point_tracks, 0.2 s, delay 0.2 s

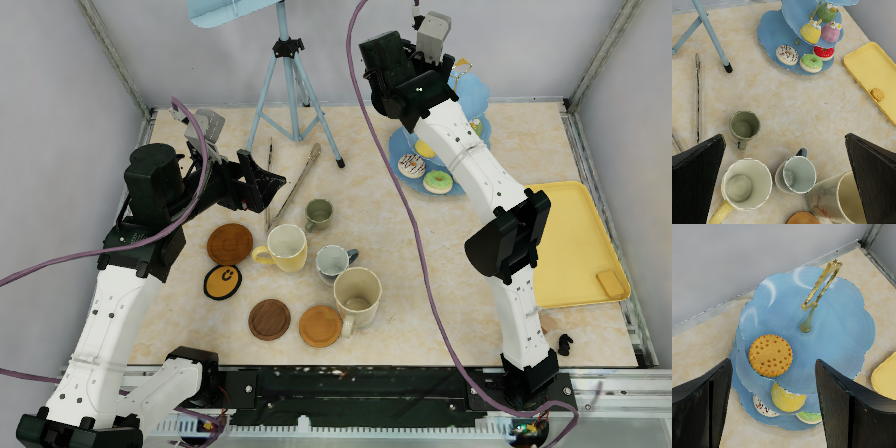R 178 -277 896, 52 -53 67, 84 44 -31, 59. L -125 -83 771, 63 -53 56, 75 26 -60, 89. Camera 950, -4 -49 -87
0: (400.8, 104.1, 0.816)
1: (409.0, 75.4, 0.908)
2: (445.7, 89.3, 0.884)
10: (204.9, 211.7, 0.704)
11: (283.9, 181.5, 0.738)
12: (241.2, 168.5, 0.804)

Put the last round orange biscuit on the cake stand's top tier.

0: (413.7, 131.1, 0.769)
1: (426.5, 100.8, 0.862)
2: (463.6, 119.2, 0.835)
10: (204.9, 211.6, 0.704)
11: (283.9, 181.4, 0.738)
12: (241.2, 168.4, 0.804)
